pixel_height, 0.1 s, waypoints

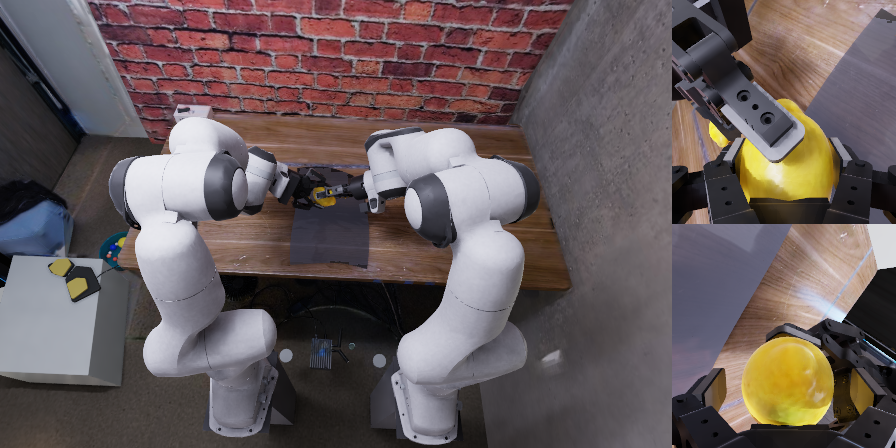R -20 954 705, -86 50 10, -47 -72 -50, 85. L -21 954 703, 84 54 -3, -47 71 -53, 54. Camera 1096, 1 85 53, 100 -1 0

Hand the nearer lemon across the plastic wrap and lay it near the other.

R325197140503498499501 L325197142500500500461
